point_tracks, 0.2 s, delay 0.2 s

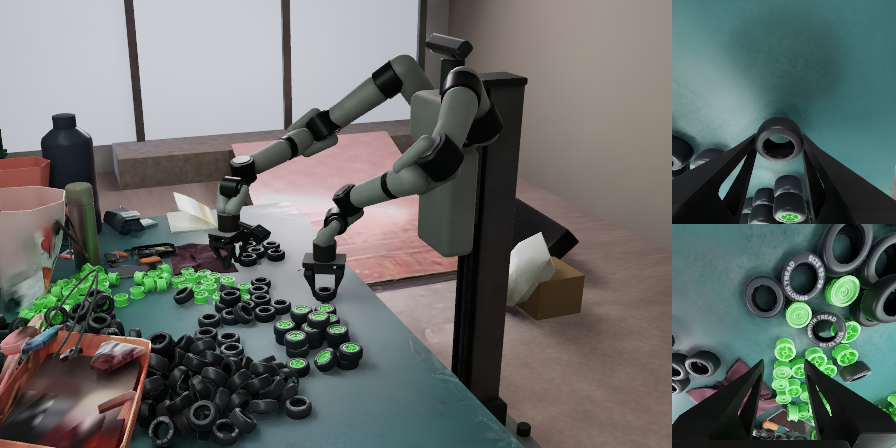R -266 97 1944, 1 94 33, -42 30 -85, 49. L -28 167 1874, 0 94 35, 100 3 -8, 49. Camera 827, 0 -94 -34
0: (228.8, 217.6, 1.904)
1: (238.7, 257.6, 1.973)
2: (224.2, 266.9, 1.914)
10: (324.5, 246.7, 1.832)
11: (338.8, 292.5, 1.871)
12: (310.8, 291.5, 1.877)

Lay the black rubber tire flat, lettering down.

0: (228.7, 217.9, 1.904)
1: (238.7, 257.7, 1.974)
2: (224.0, 267.2, 1.914)
10: (324.7, 248.1, 1.832)
11: (337.7, 293.8, 1.871)
12: (312.3, 292.9, 1.876)
